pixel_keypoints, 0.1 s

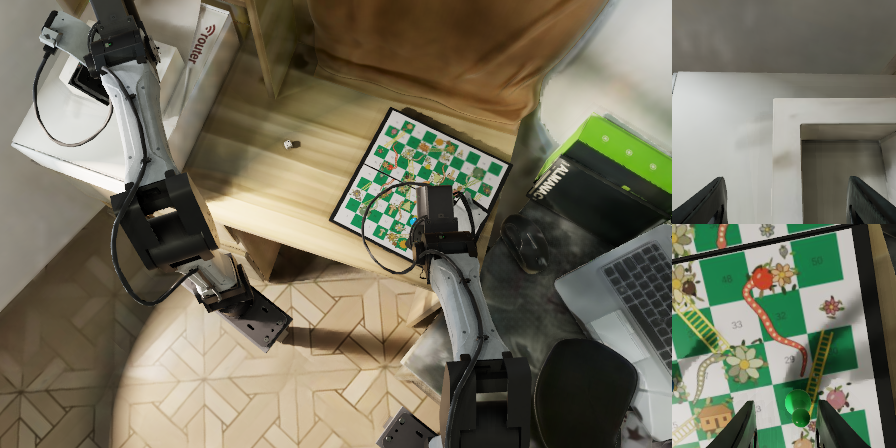R 192 39 1085, 20 -1 98, 79 59 -16, 30. L -408 -252 973, -68 -6 73, 32 -92 23, 59. Camera 1170, 0 -25 -97

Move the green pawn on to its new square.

R604537503596522502616544502 L283251481261230480240297482
